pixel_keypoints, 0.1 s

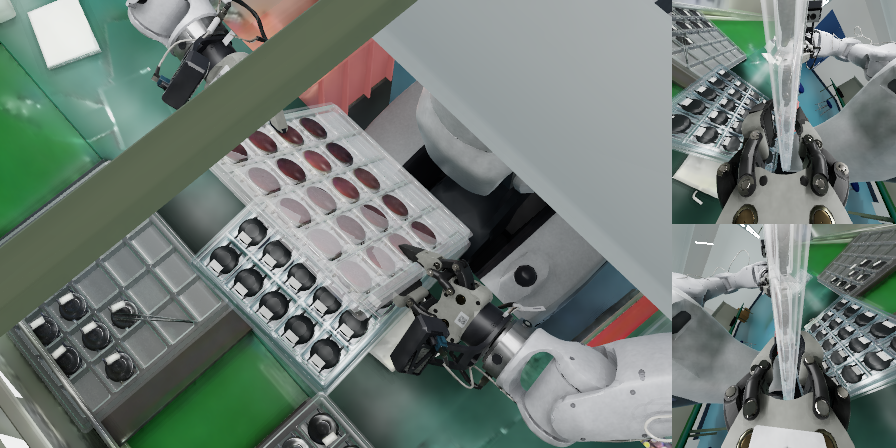R -80 -116 969, 61 77 -17, -60 59 54, 24. L 81 46 916, -74 -59 33, 42 -78 -47, 25. Camera 1150, 0 -34 -94

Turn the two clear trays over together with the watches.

R379287522437379531430393520 L635657523562558527556575517
